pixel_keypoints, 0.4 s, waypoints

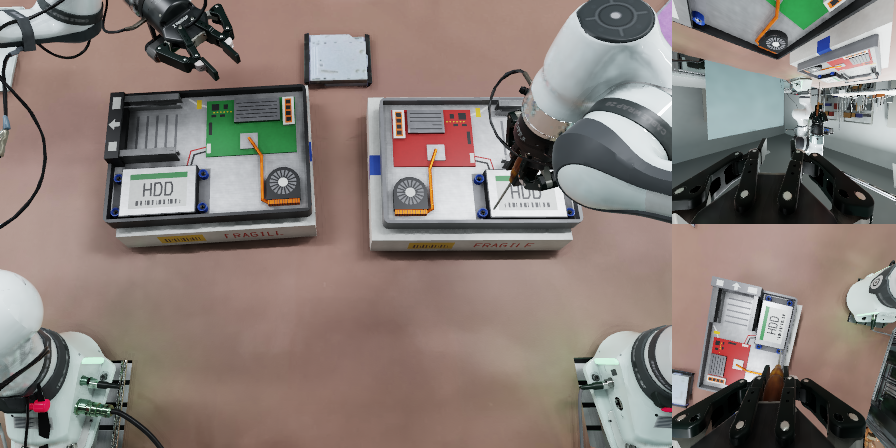R 289 -81 851, 4 36 93, 24 90 -36, 24. L -182 -262 864, 71 68 -21, 71 -66 25, 40. Camera 1042, 0 -35 -94

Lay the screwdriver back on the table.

R699369511671417505675433516 L342195500402246499376276501
